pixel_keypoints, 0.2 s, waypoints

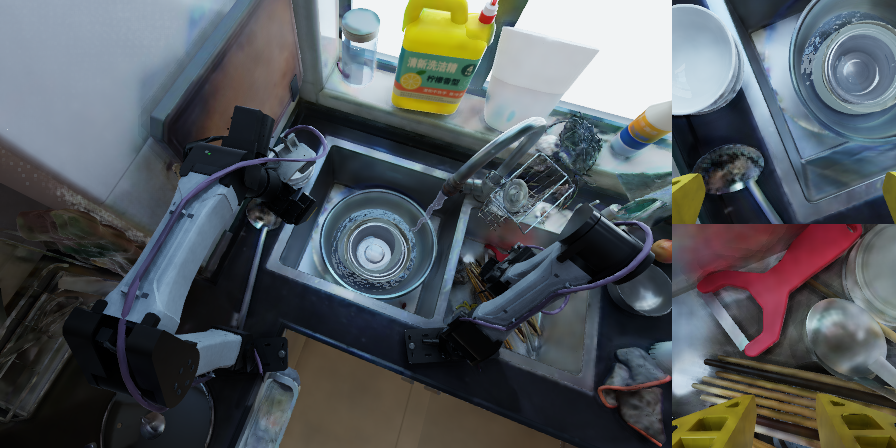R 453 142 913, 37 0 93, 73 62 -29, 30. L -97 -64 668, 29 6 95, 74 62 -26, 94. Camera 969, -1 -37 -93

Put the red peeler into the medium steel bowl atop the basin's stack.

R664579505654556502673577498 L423439500474480499433429501
